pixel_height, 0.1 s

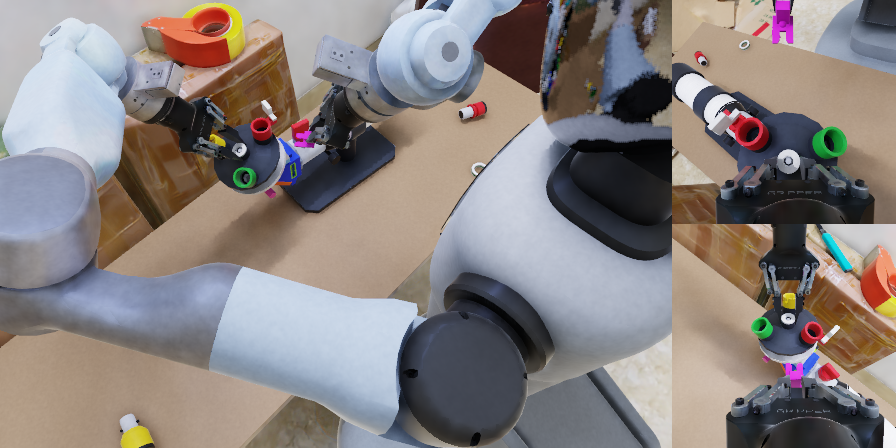R -38 633 534, -43 83 35, 17 -30 94, 13. L -166 729 582, 53 83 17, -18 30 -94, 26. Camera 1415, 0 86 51, 100 0 0

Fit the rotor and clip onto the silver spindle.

R311136783500500500487 L241152681500500500474
